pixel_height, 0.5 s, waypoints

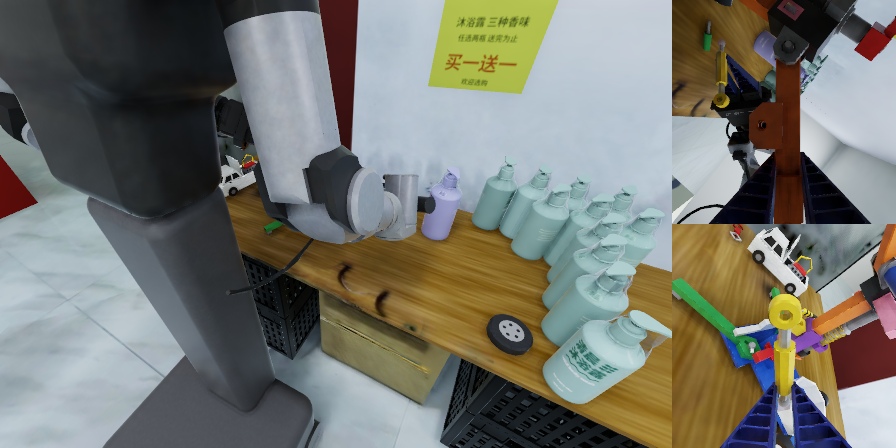R -21 463 677, -60 39 70, 31 -69 65, 14. L -133 303 702, 94 30 -14, 33 -77 55, 22. Camera 585, 1 64 77, 100 -1 0

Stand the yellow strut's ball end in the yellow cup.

R300174153491489534486 L282137282500500500497
